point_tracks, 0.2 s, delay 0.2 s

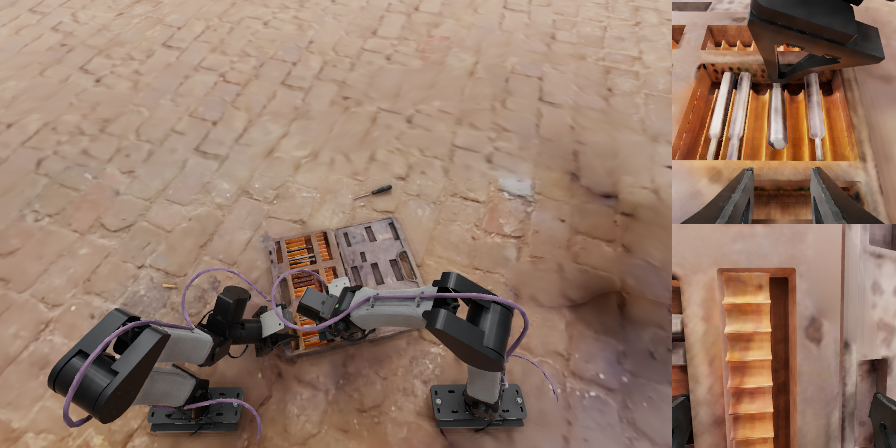R 26 240 922, 5 23 97, 97 -25 1, 90. L -107 262 899, 81 15 56, 23 80 -56, 29. Camera 933, 0 -56 -83
0: (345.2, 320.1, 0.806)
1: (325.3, 324.8, 0.922)
2: (367.4, 313.6, 0.923)
10: (246.0, 331.3, 0.831)
11: (294.2, 340.5, 0.885)
12: (290.9, 321.3, 0.912)

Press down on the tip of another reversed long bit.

0: (344.8, 322.2, 0.814)
1: (326.3, 327.6, 0.930)
2: (367.8, 315.8, 0.930)
10: (255.4, 331.2, 0.833)
11: (303.1, 337.1, 0.891)
12: (298.1, 318.3, 0.917)
